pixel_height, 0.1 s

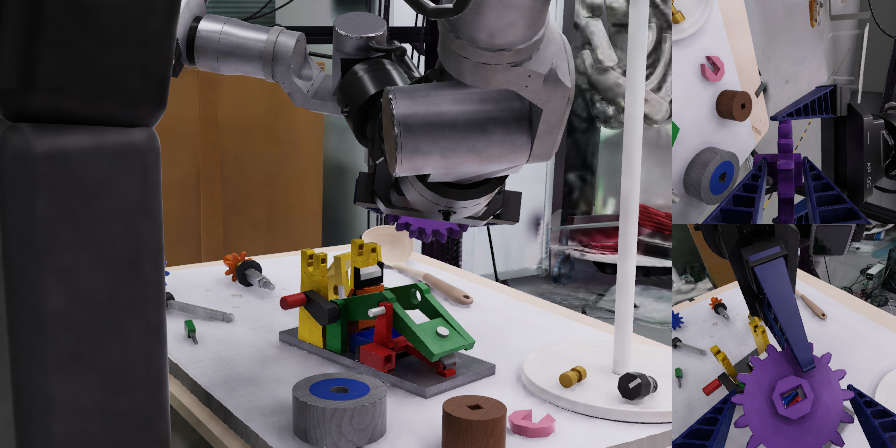R 92 193 964, -3 35 94, 99 12 -1, 87. L 104 184 987, 32 43 -85, 11 -90 -42, 29. Camera 385, 0 21 98, 100 0 0

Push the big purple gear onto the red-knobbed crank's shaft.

R427214191500500500459 L437201201500500500496
